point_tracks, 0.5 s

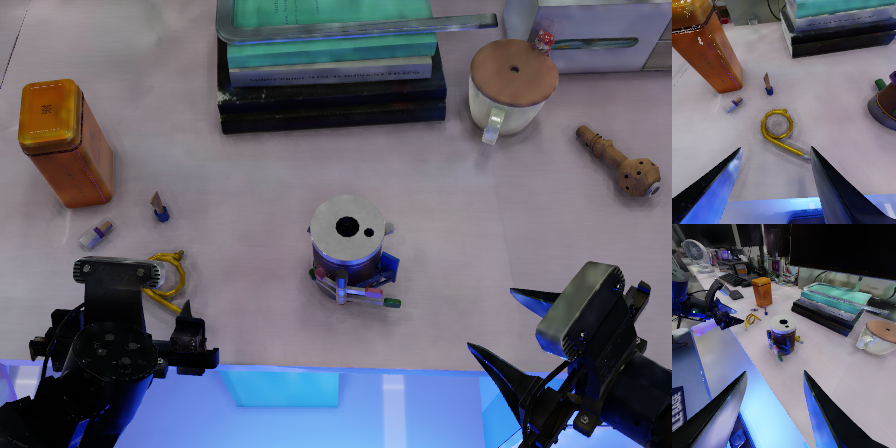R 138 85 547, -71 -38 59, 65 -67 35, 60. L -190 85 669, 2 -44 90, 100 7 1, 68. Camera 682, -1 -48 -88
0: (646.7, 405.4, 0.476)
1: (475.2, 362.8, 0.533)
2: (529.8, 292.4, 0.561)
10: (108.3, 387.6, 0.561)
11: (191.2, 311.5, 0.669)
12: (104.5, 305.5, 0.668)

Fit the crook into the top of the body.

0: (646.8, 405.5, 0.476)
1: (475.1, 363.0, 0.533)
2: (529.8, 292.2, 0.561)
10: (121.1, 360.6, 0.593)
11: (197.6, 291.7, 0.700)
12: (115.2, 286.4, 0.700)
